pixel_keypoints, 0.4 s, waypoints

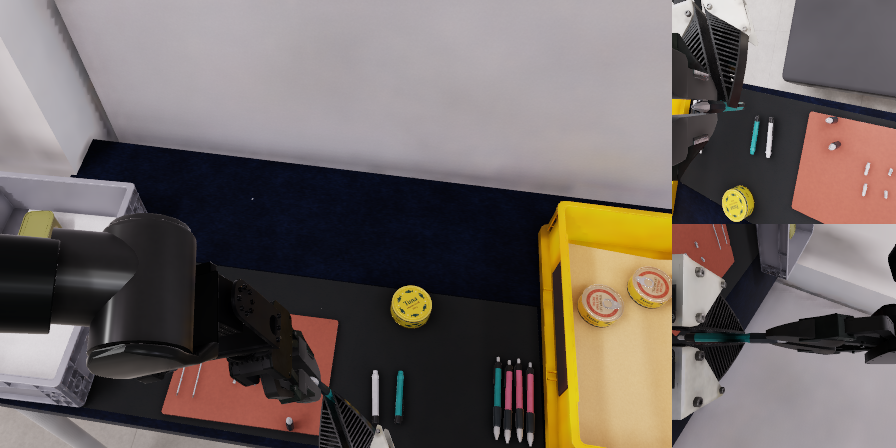R -2 236 785, -33 -76 56, 87 -47 -13, 10. L -28 200 751, 39 52 76, -4 -82 58, 12. Camera 1001, 0 -55 -83

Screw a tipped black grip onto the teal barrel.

R531885500492774499504764500 L432686499477712504477765494
